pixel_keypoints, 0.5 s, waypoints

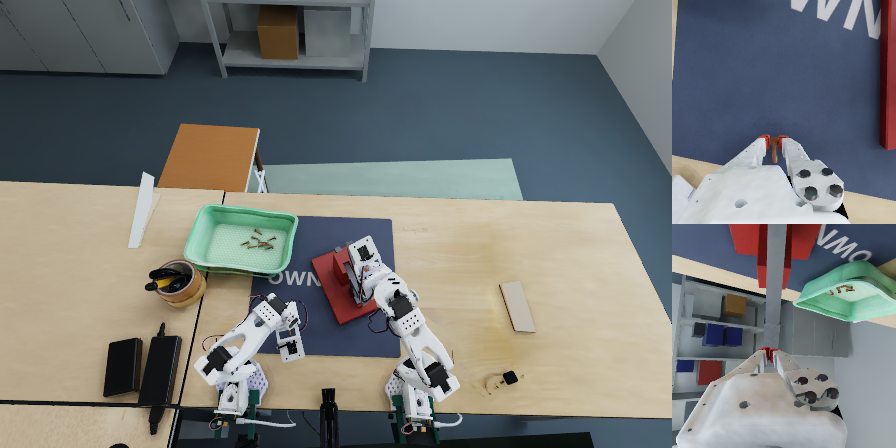R 39 88 733, -43 -37 83, -86 43 -26, 0. L -106 234 825, 1 47 88, 97 -23 10, 8. Camera 871, 2 -52 -85

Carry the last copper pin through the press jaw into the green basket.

R549608500522559500514565500 L472620496498614497491621505
